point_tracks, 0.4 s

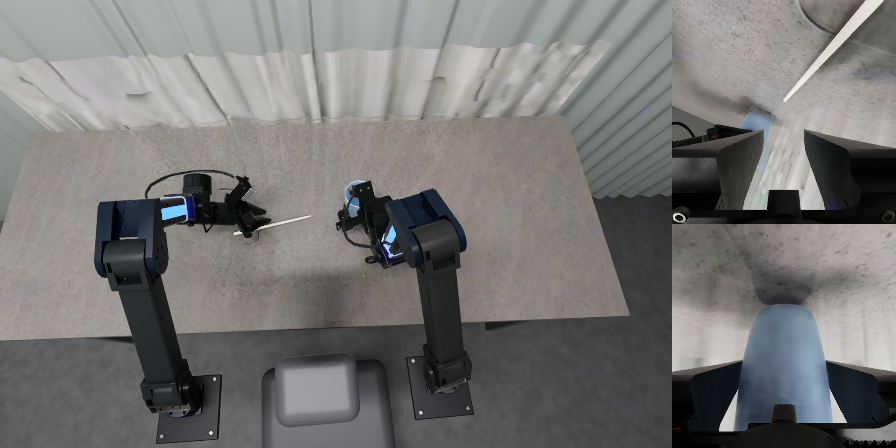R 61 -58 1027, -28 -50 82, -94 30 -13, 72. L -191 -19 987, 77 4 63, -48 -62 62, 35. Camera 994, 0 -37 -93
0: (373.8, 225.0, 0.928)
1: (373.7, 198.2, 1.033)
2: (342.5, 208.1, 1.021)
10: (220.4, 214.2, 0.911)
11: (260.7, 210.5, 1.004)
12: (268.0, 223.1, 0.970)

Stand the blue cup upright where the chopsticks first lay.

0: (374.1, 226.5, 0.938)
1: (376.6, 198.9, 1.042)
2: (341.6, 209.9, 1.030)
10: (226.7, 211.2, 0.916)
11: (263.7, 209.3, 1.015)
12: (268.8, 225.7, 0.991)
